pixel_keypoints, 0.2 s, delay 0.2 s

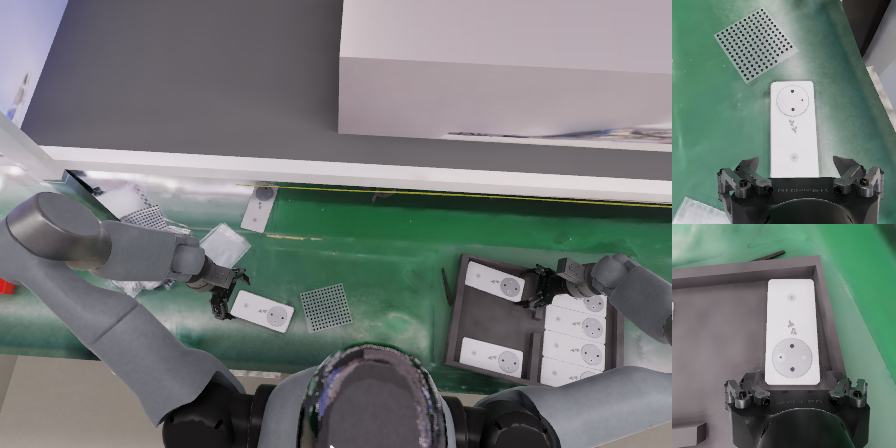R 505 181 1290, -39 21 89, 34 -87 36, 82. L -246 204 1230, 29 45 85, -33 87 -36, 93. Camera 1279, 1 -38 -92

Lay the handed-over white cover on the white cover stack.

R717591500678617504684579497 L387592499401647498419584501
